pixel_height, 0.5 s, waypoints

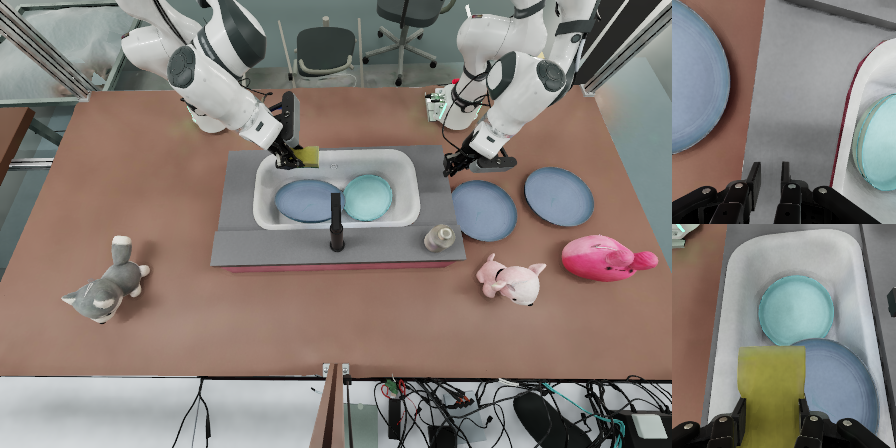R -112 625 429, 44 89 10, 3 9 -100, 44. L 352 738 442, -21 98 -6, -96 -22 -18, 21. Camera 937, -2 94 34, 100 2 0

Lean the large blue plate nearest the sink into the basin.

R300157313500500500461 L470173185494494513499
